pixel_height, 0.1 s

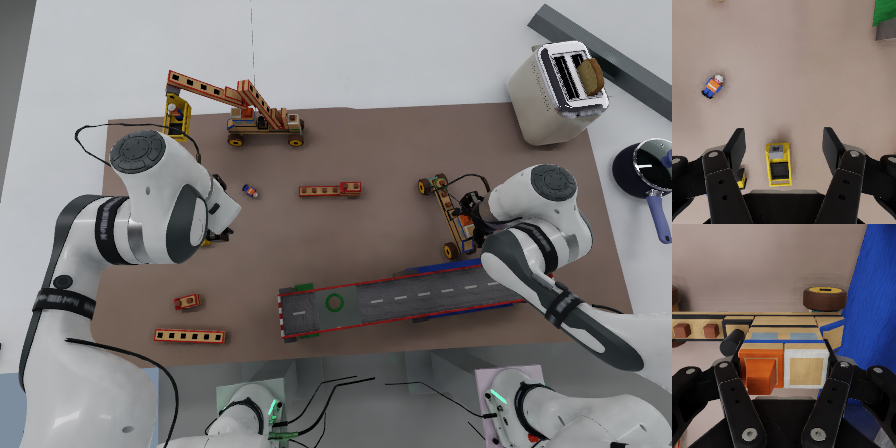R 358 811 184, 1 100 2, 29 1 -96, 64. L -248 707 180, 0 100 0, 12 0 -99, 68. Camera 934, 1 97 23, 100 -1 0

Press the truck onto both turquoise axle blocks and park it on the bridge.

R465225128499500500460 L228218226500500500501
